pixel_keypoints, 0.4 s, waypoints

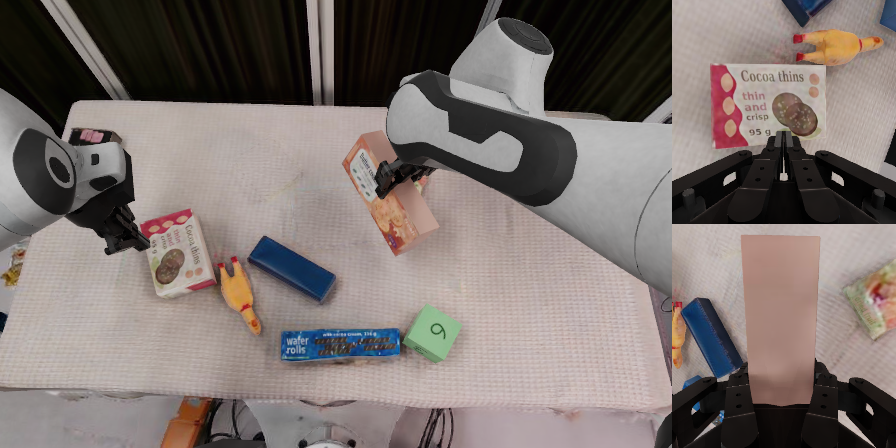R 99 -64 786, -34 44 83, 82 -29 49, 41. L -334 29 789, 25 50 83, 31 77 -56, 1. Camera 868, 1 -36 -93

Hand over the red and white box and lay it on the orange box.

R644423495581481484604473488 L256468501305531503304520499
